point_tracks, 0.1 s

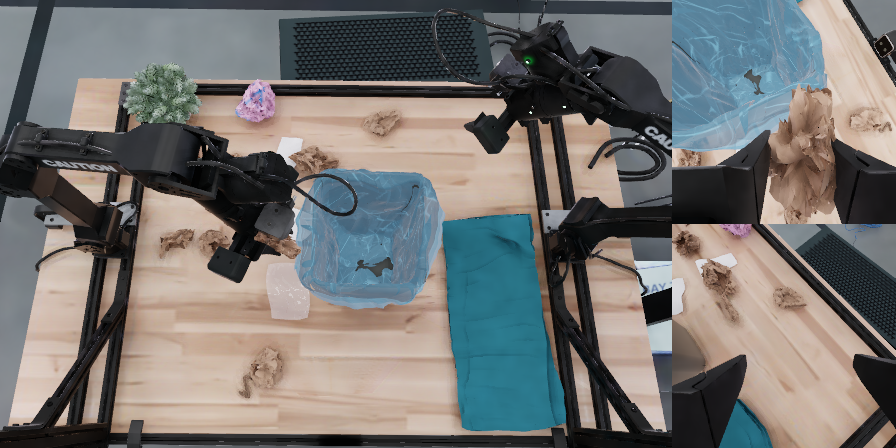R 256 -196 883, -45 -7 89, 63 -73 26, 79. L -86 26 781, 43 44 79, -44 86 -25, 32. Camera 1019, 1 -32 -95
0: (540.2, 100.7, 0.776)
1: (468.0, 130.2, 0.871)
2: (500.0, 91.4, 0.896)
10: (233.5, 203.3, 0.686)
11: (271.6, 255.8, 0.774)
12: (287.5, 225.9, 0.787)

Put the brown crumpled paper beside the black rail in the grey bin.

0: (540.2, 100.6, 0.776)
1: (468.1, 130.2, 0.870)
2: (500.0, 91.4, 0.896)
10: (254.1, 195.9, 0.682)
11: (298.1, 240.2, 0.771)
12: (303.7, 228.6, 0.776)
